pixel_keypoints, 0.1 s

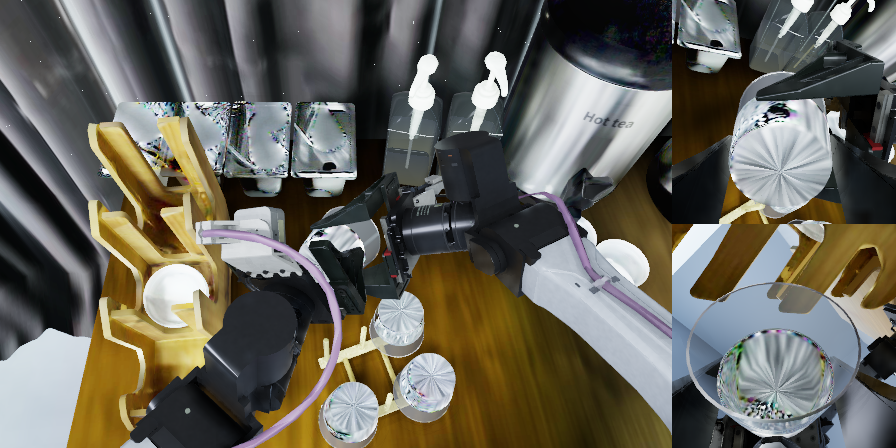R -4 34 625, -88 12 46, 28 91 32, 75. L -10 37 605, 27 -73 63, 87 -9 -48, 71. Camera 812, 0 -51 -86

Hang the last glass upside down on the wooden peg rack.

R592528500491513510503572489 L460679500511543516474546483
